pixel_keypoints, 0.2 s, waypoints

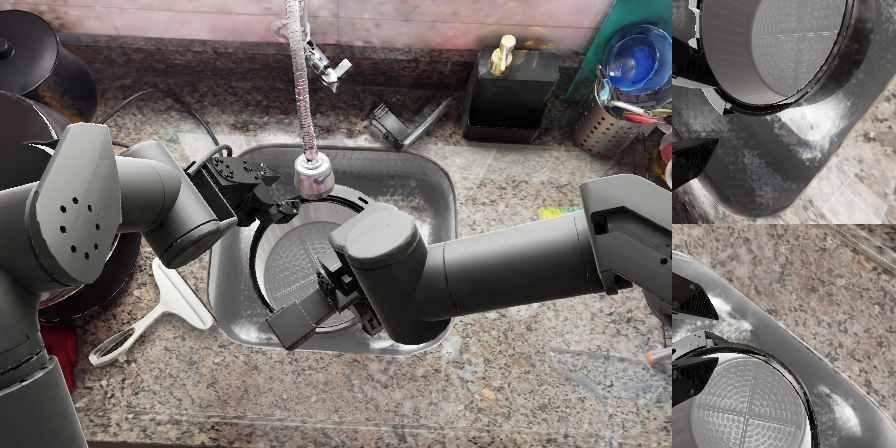R 35 125 988, 5 38 92, -58 -74 34, 35. L -83 -48 1043, 34 -5 94, -57 -80 17, 48. Camera 999, 0 -31 -95

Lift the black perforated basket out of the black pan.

R521595514533650513513610512 L410459514436437512456478514
